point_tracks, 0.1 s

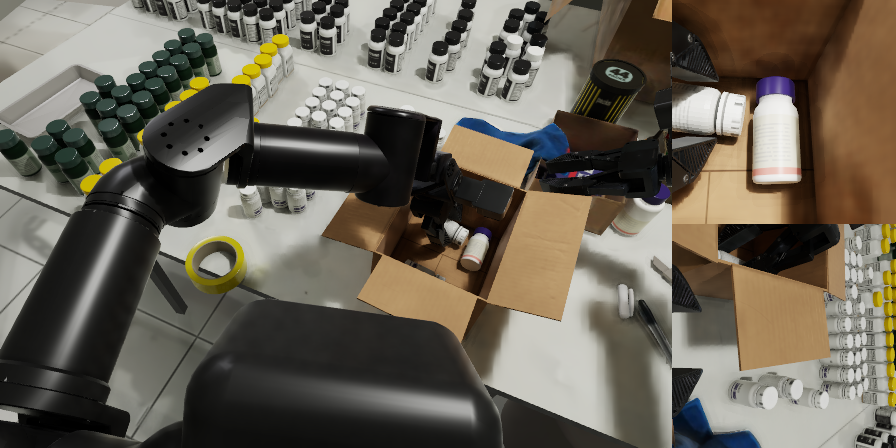R 386 -86 777, -71 1 70, 49 -71 51, 43. L 222 8 846, 39 40 83, -46 87 -21, 45. Camera 726, 0 -58 -81
0: (629.2, 169.4, 0.692)
1: (545.8, 187.9, 0.760)
2: (554.1, 165.0, 0.793)
10: (437.4, 201.0, 0.746)
11: (442.4, 242.7, 0.839)
12: (455.7, 214.0, 0.853)

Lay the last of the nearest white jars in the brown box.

0: (629.2, 169.4, 0.692)
1: (545.8, 187.8, 0.760)
2: (554.1, 165.1, 0.793)
10: (437.9, 200.2, 0.745)
11: (442.3, 243.5, 0.837)
12: (457.2, 211.2, 0.852)
